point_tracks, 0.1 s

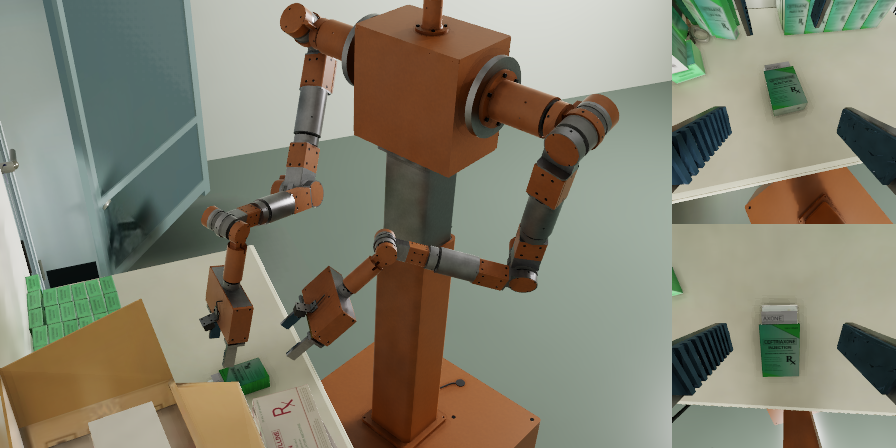R -246 265 1703, -19 86 47, -42 -51 75, 88. L -98 249 1727, -71 65 28, -19 -56 81, 88. Base. Camera 1303, 0 -83 -56
0: (228.8, 301.5, 1.646)
1: (229.7, 362.9, 1.662)
2: (214.2, 331.5, 1.743)
10: (329.6, 303.9, 1.693)
11: (287.6, 321.7, 1.771)
12: (294.6, 355.0, 1.684)
base: (0.000, 0.000, 0.000)

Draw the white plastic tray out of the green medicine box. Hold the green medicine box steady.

0: (228.8, 301.6, 1.646)
1: (229.7, 362.9, 1.662)
2: (214.2, 331.5, 1.743)
10: (329.7, 303.9, 1.693)
11: (287.6, 321.7, 1.771)
12: (294.6, 355.0, 1.684)
base: (0.010, -0.001, 0.008)
